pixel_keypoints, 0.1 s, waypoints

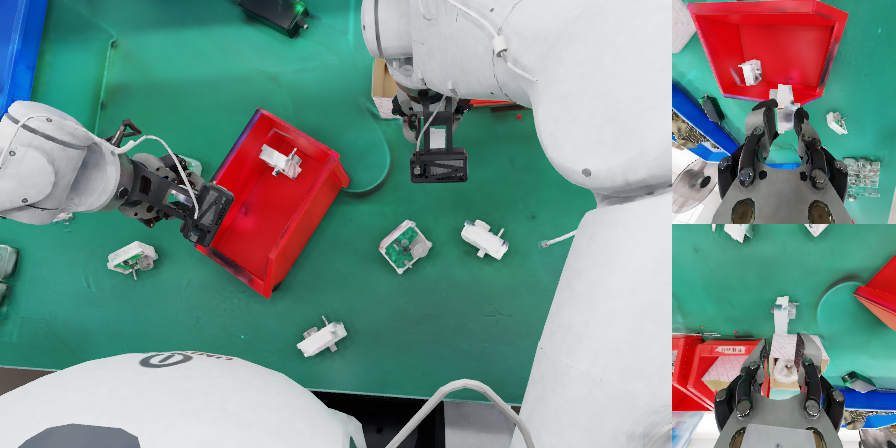R 140 -138 774, 24 30 92, -97 1 25, 39. L -199 -35 745, 38 10 92, -46 88 9, 22. Camera 850, -23 -22 -95

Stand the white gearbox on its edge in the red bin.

R590288499620354498576357500 L310420497368455496374435499
